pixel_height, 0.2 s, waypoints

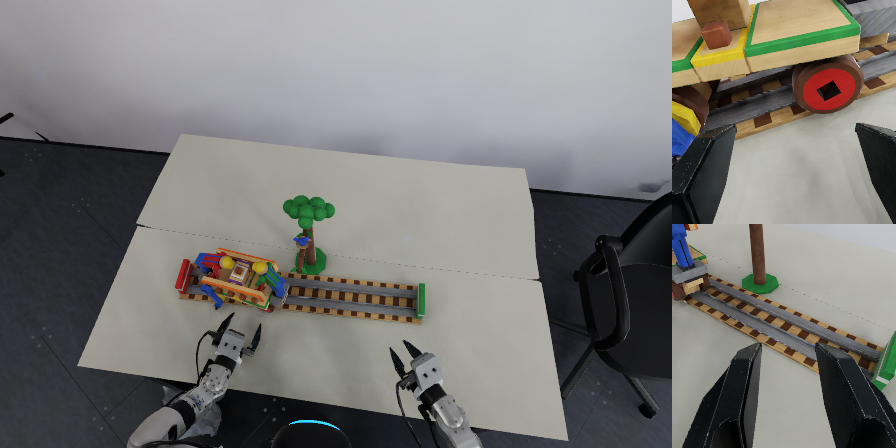R 150 908 207, -46 27 85, 88 0 48, 30. L -210 1030 298, 28 24 93, 92 21 -33, 68. Camera 1073, 1 87 49, 100 -1 0

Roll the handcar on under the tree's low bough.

R400349165500500500499 L250321044496499489501
